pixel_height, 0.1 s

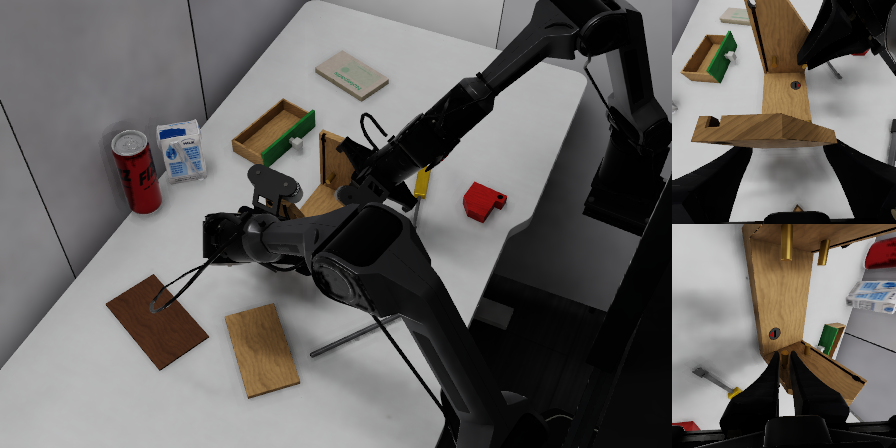R 28 947 858, -41 84 36, -74 -53 41, 8. L -69 955 765, 34 74 58, 87 0 -50, 88. Camera 1023, 0 77 64, 100 0 0

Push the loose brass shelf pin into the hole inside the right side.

R355190072509508494493 L293240068500500500493
